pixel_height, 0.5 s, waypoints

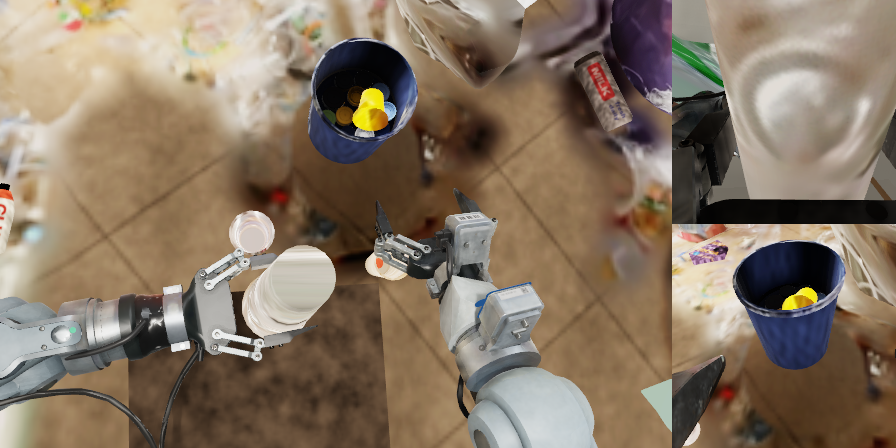R 192 614 127, -15 57 80, 98 1 18, 101. L 51 583 6, 98 3 19, -19 10 98, 75. Camera 865, 15 98 14, 99 -15 0

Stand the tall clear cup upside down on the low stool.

L296335259510511501498
